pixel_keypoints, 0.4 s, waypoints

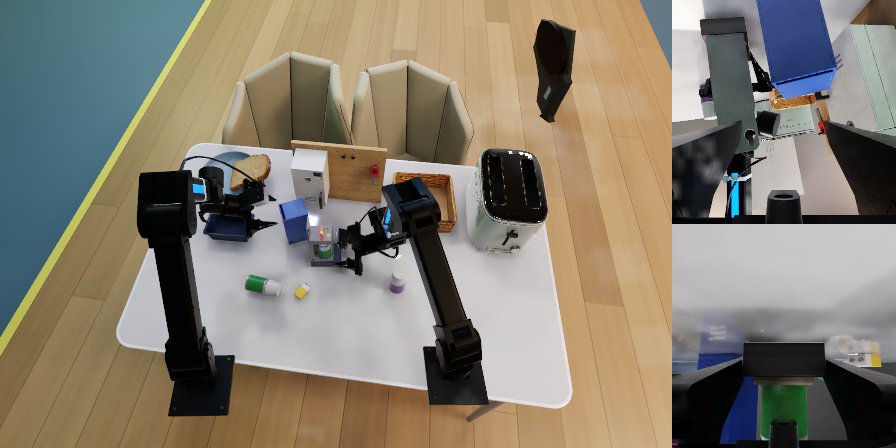R 5 95 1221, -81 30 51, -2 85 -53, 66. L -177 -34 1107, 81 12 57, -12 -92 37, 70. Camera 1101, -3 -53 -84

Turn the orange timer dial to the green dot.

R534530500503537493502555510 L406458428447462439440503452
